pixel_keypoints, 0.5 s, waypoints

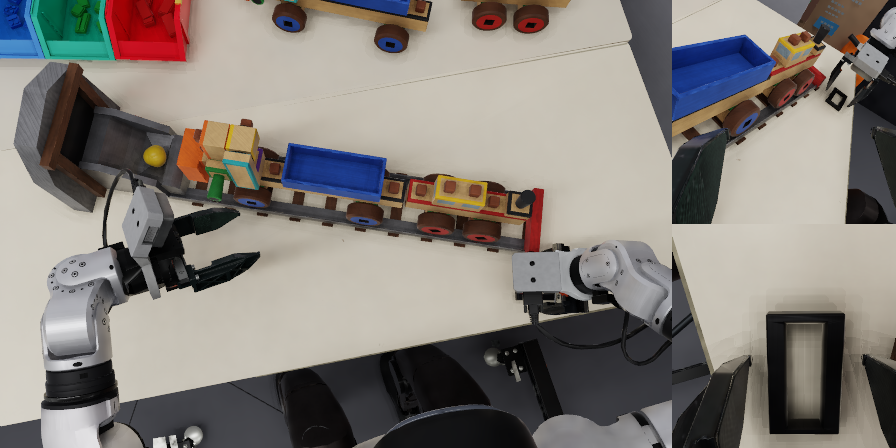R 277 85 803, -27 23 94, 1 -97 24, 52. L -106 13 642, 90 -30 31, 43 66 -61, 64. Camera 822, 0 -23 -97

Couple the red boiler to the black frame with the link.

R754574510698633508694553509 L295571500418560498391480502
